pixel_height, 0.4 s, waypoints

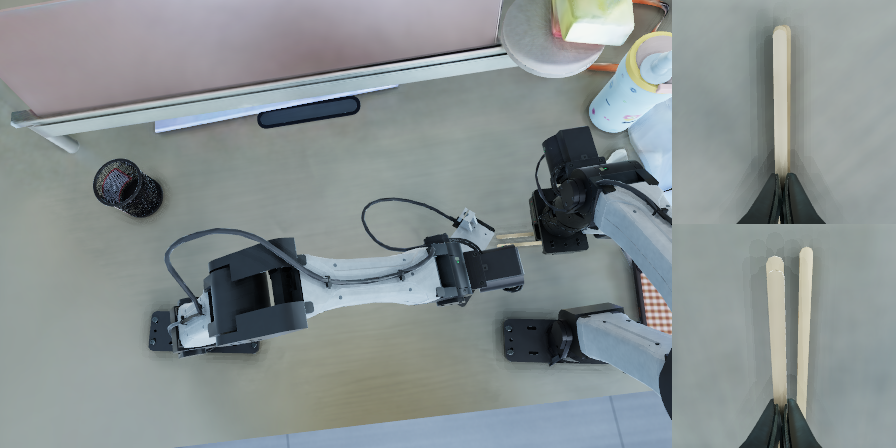R 276 823 181, 0 100 -1, 7 -1 -100, 5. L 112 842 123, 13 97 22, 84 1 -55, 4. Camera 860, -9 97 24, 100 10 0

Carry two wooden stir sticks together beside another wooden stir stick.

R543240025499500499495 L445269018499500499496
